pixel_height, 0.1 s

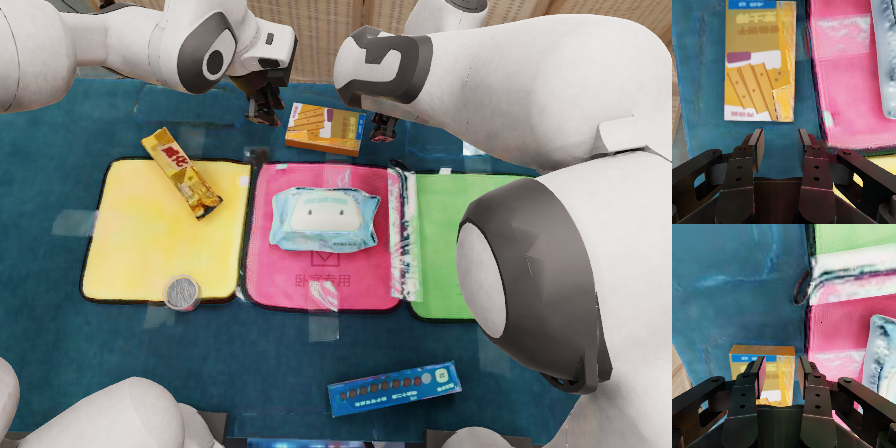R 84 768 473, -22 97 3, -15 0 -99, 30. L -110 768 505, 22 97 -3, -15 0 -99, 30. Camera 869, 1 94 34, 100 -1 0

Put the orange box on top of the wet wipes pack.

R378122101500501498499 L276106102500502501499
